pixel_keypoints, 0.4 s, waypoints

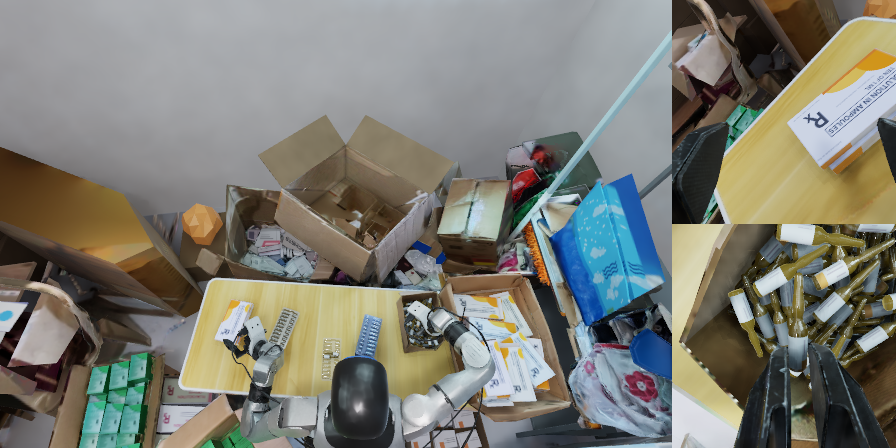R 292 359 1126, -8 51 86, 74 -54 39, 9. L -317 353 1101, -79 -21 58, 62 -24 75, 81. Camera 1249, 0 -57 -82

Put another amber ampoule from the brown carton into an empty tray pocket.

R596633462582650469586645465 L426687500415652503387676497
